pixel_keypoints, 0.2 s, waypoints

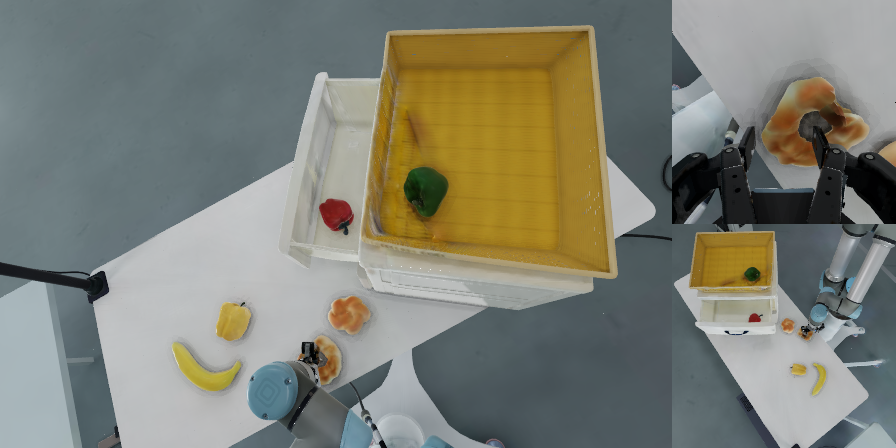R -45 342 805, 17 32 93, 3 -95 32, 56. Camera 890, -17 -31 -93

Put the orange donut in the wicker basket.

R470729531482752526483694528
